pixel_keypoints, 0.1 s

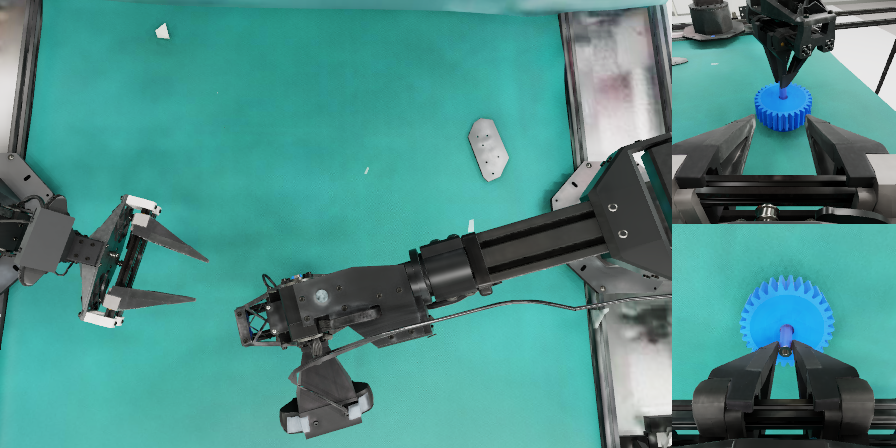R -39 110 592, -6 19 98, -96 24 -11, 11. L -179 64 559, 95 28 15, -25 95 -19, 44. Camera 691, 5 -18 -98

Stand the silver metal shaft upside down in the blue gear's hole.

R466627503474625501460631503 L254539500345620499363538501
